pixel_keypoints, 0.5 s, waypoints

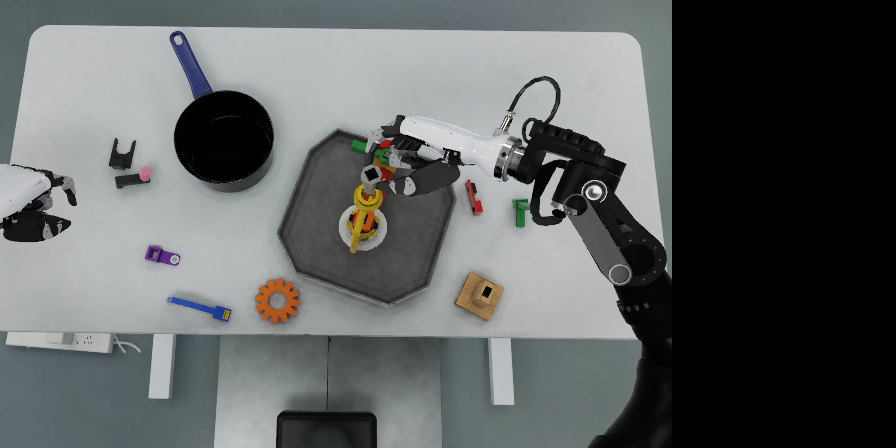R 48 -62 756, -89 46 7, -43 -87 22, 24, tips -54 115 196, -56 176 187, -64 128 153, -84 130 144, -104 131 134. L -390 -16 875, 63 31 72, 19 -95 24, 22, tips 38 128 191, 44 180 195, 56 131 159, 76 135 150, 96 137 141. Camera 993, 0 -24 -97

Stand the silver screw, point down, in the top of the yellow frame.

R620368518540442521534422514i500500500 L153441500242461501232507499t500500500i500500500
